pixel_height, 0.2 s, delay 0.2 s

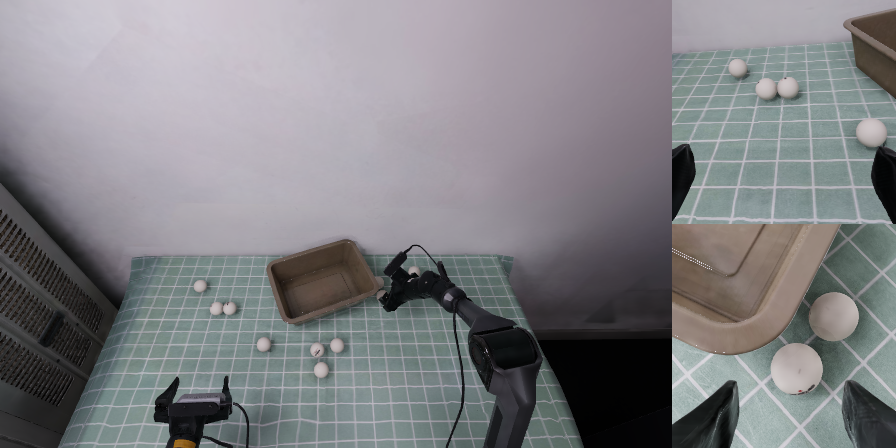R 182 874 534, -33 85 40, 66 -9 74, 55. L -283 795 248, -8 34 94, 99 10 5, 100. Camera 950, 2 73 68, 100 -2 0

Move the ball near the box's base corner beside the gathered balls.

R390292076501502501501 L202383155
